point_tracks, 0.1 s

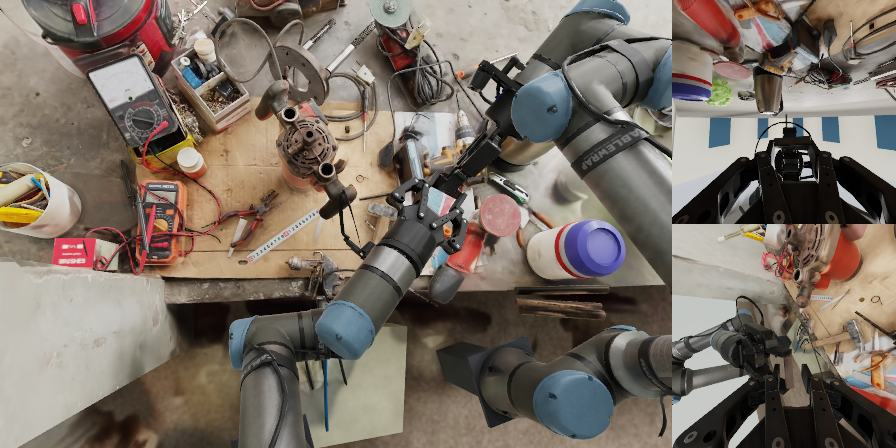R 195 -69 665, -59 72 36, 24 -27 93, 36. L 187 -60 658, 57 -67 47, -76 -64 0, 52. Camera 908, 14 -18 -97
0: (504.3, 125.8, 0.622)
1: (452.0, 186.1, 0.639)
2: (450.7, 180.3, 0.691)
10: (413.1, 237.8, 0.602)
11: (430.8, 174.4, 0.658)
12: (463.9, 202.2, 0.658)

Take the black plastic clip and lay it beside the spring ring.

0: (502.9, 127.4, 0.622)
1: (450.6, 187.7, 0.639)
2: (449.5, 181.8, 0.691)
10: (413.1, 237.7, 0.602)
11: (439.9, 182.0, 0.658)
12: (454.7, 194.5, 0.658)
